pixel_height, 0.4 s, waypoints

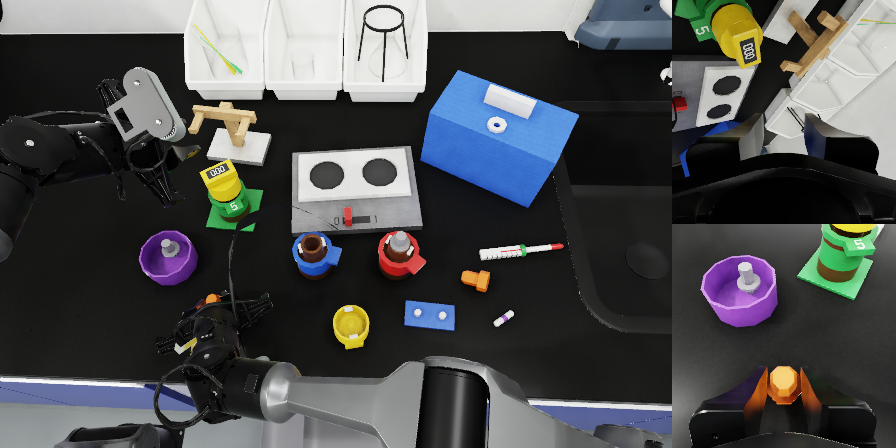R -216 665 232, -29 70 65, 92 1 39, 29. L -228 468 396, 38 66 65, -46 -48 75, 34. Camera 697, -4 87 48, 100 4 0

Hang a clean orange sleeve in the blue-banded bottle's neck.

R214302043500500499471 L182138230500500500501
